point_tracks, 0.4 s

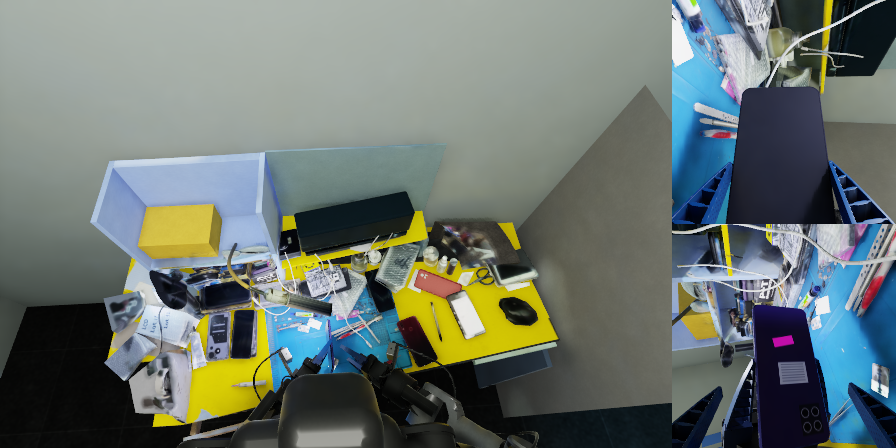R 35 415 1165, -77 -35 53, 22 64 74, 101. L -26 402 1197, 55 -62 56, 13 -60 -79, 73. Camera 1348, -1 -49 -87
0: (378.6, 376.3, 1.101)
1: (343.1, 347.4, 1.120)
2: (350.8, 361.7, 1.210)
10: (306.3, 378.9, 1.130)
11: (329.8, 342.4, 1.161)
12: (326.6, 352.1, 1.234)

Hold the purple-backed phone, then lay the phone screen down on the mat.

0: (376.2, 376.3, 1.106)
1: (341.7, 346.7, 1.121)
2: (347.0, 362.1, 1.210)
10: (309.4, 379.0, 1.122)
11: (330.0, 341.4, 1.162)
12: (329.3, 350.8, 1.221)
